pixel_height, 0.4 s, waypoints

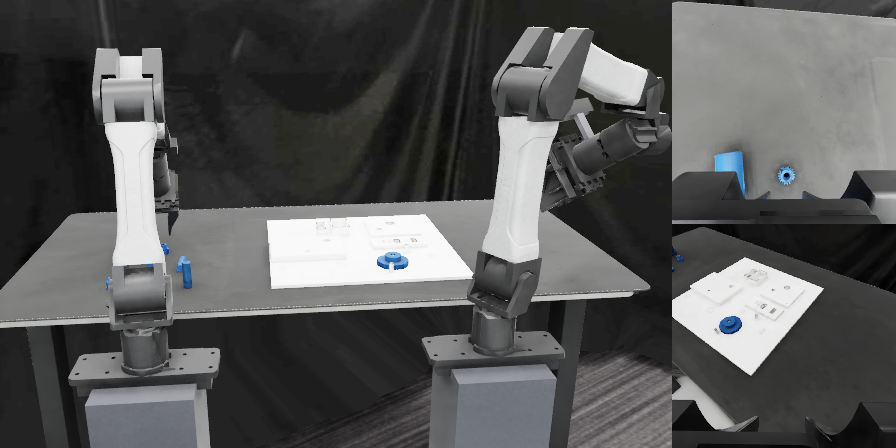R 387 339 1126, -53 58 62, 76 -1 65, 48. L -359 438 1273, -12 80 58, 98 0 20, 32. Camera 496, 0 32 95, 100 0 0

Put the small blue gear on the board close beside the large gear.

R554204157500500500501 L162238035497499500499
